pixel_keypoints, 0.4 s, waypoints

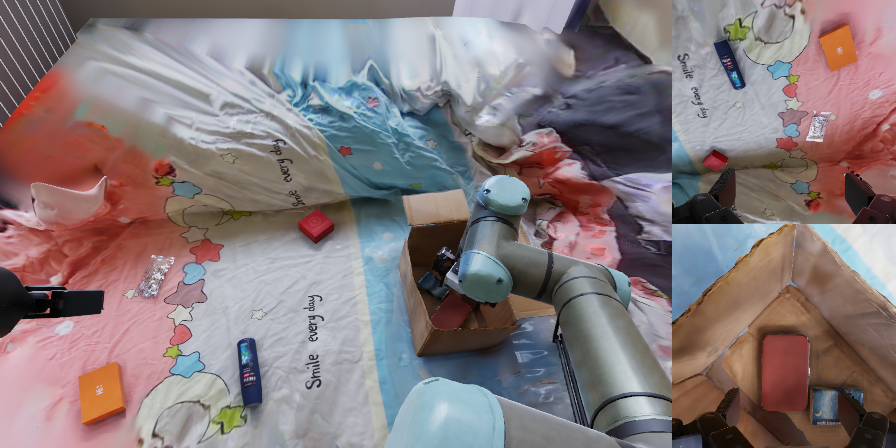R 264 151 900, -1 63 78, -77 -50 40, 79. L -343 96 536, 2 15 99, -100 -2 2, 88. Camera 916, 0 -63 -78

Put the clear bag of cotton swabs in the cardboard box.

R660519394667599399619550412
